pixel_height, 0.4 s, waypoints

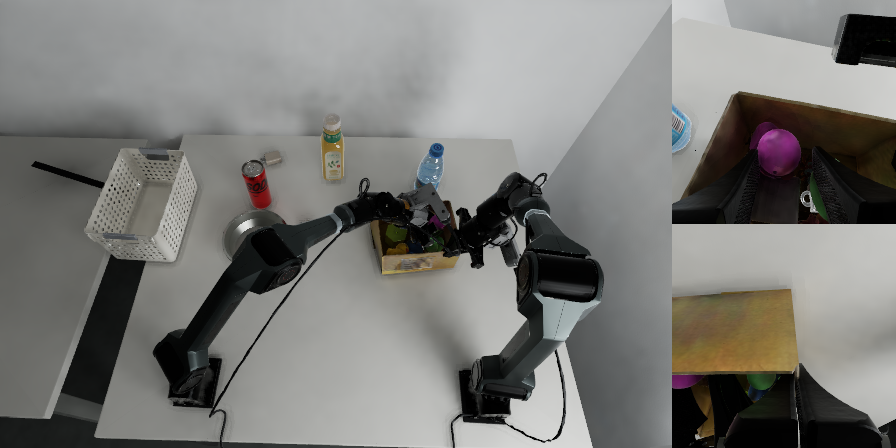R 256 847 441, -43 90 -6, 7 -3 -100, 3. L 231 863 526, 73 65 21, 30 -4 -95, 47. Camera 939, -1 85 52, 100 1 0

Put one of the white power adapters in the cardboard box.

R450252092500500500497 L389216119501530523501
